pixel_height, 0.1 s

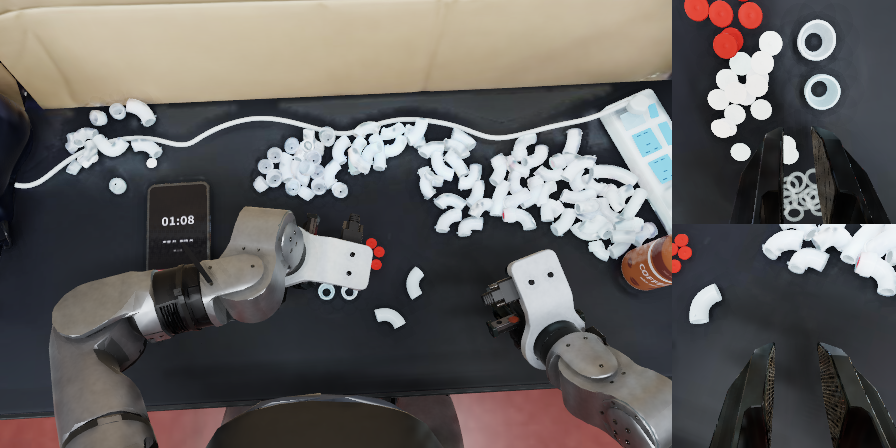R 186 696 93, -24 78 58, 93 1 36, 23. L -32 735 116, 20 98 -4, -16 -1 -99, 14. Camera 766, 0 97 24, 100 1 0

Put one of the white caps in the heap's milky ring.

R502291070500500500499 L299246029500501499508
